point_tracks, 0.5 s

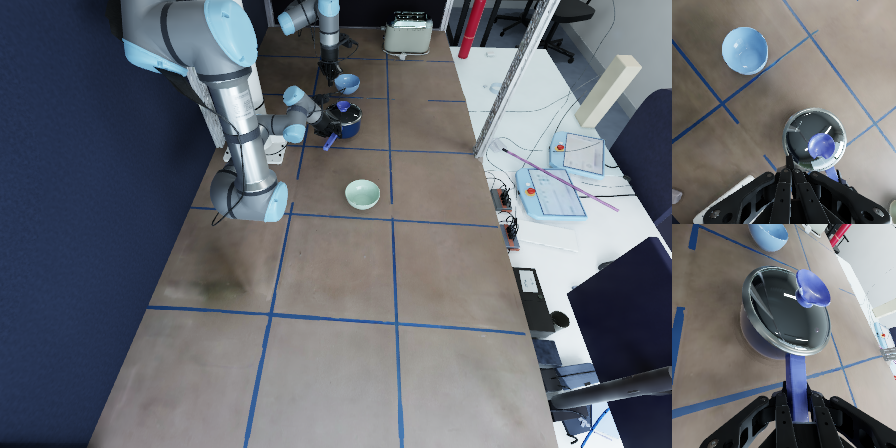R 6 -389 1402, 55 27 79, 83 -10 -54, 28. L -24 -620 1394, 1 58 81, 74 54 -40, 0. Camera 987, -1 -58 -82
0: (321.7, 122.2, 1.307)
1: (333.0, 137.6, 1.415)
2: (342.0, 135.0, 1.389)
10: (329.9, 55.7, 1.297)
11: (332.3, 84.2, 1.390)
12: (328.9, 82.5, 1.398)

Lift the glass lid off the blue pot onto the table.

0: (321.7, 122.2, 1.307)
1: (335.5, 136.8, 1.408)
2: (339.3, 135.7, 1.397)
10: (338.1, 62.4, 1.289)
11: (343.4, 92.3, 1.375)
12: (333.0, 86.9, 1.399)
